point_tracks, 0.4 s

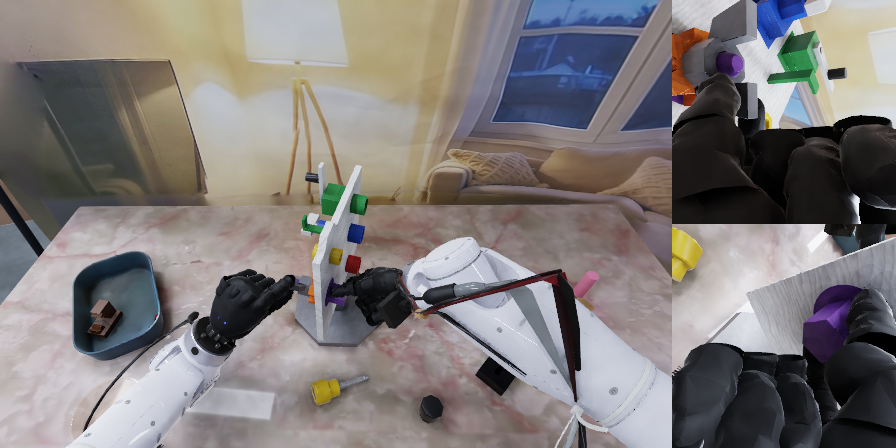R 4 122 641, -99 -6 14, -10 -45 -89, 22, tips -10 -131 179, -13 -171 183, -18 -134 104, -4 -136 98, 14 -135 95. L -72 108 625, 96 -2 29, 11 -91 -40, 7, tips 20 144 189, 16 162 177, 1 131 108, 14 131 99, 30 132 94. Camera 720, 0 -71 -71
0: (407.6, 299.0, 0.624)
1: (339.5, 296.5, 0.659)
2: (337.1, 289.6, 0.622)
3: (-0.010, -0.131, 0.179)
4: (-0.013, -0.171, 0.183)
5: (-0.018, -0.134, 0.104)
6: (-0.004, -0.136, 0.098)
7: (0.014, -0.135, 0.095)
10: (220.9, 292.1, 0.590)
11: (294.7, 280.4, 0.620)
12: (293.8, 293.5, 0.630)
13: (0.020, 0.144, 0.189)
14: (0.016, 0.162, 0.177)
15: (0.001, 0.131, 0.108)
16: (0.014, 0.131, 0.099)
17: (0.030, 0.132, 0.094)

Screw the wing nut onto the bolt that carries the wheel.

0: (407.4, 299.4, 0.623)
1: (339.9, 298.8, 0.670)
2: (336.0, 287.6, 0.609)
3: (-0.023, -0.123, 0.182)
4: (-0.020, -0.180, 0.186)
10: (220.9, 292.0, 0.590)
11: (294.6, 282.0, 0.621)
12: (293.8, 291.8, 0.629)
13: (0.020, 0.145, 0.189)
